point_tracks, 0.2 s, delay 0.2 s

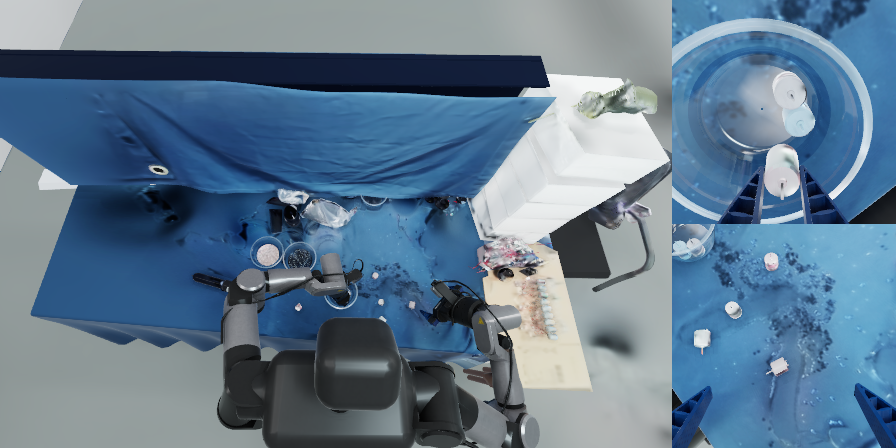R 338 271 1146, -37 2 93, 69 -67 29, 101. L 4 292 1283, 7 45 89, 63 67 -38, 23. Camera 1363, 0 -38 -92
0: (456.0, 308.3, 1.035)
1: (421.4, 313.6, 1.129)
2: (442.0, 288.3, 1.164)
10: (335.0, 290.0, 1.176)
11: (340.6, 302.2, 1.275)
12: (333.6, 293.9, 1.291)

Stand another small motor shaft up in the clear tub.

0: (456.0, 308.2, 1.035)
1: (421.3, 313.5, 1.129)
2: (442.0, 288.2, 1.163)
10: (335.3, 291.5, 1.197)
11: (339.9, 302.5, 1.298)
12: (334.8, 296.3, 1.310)
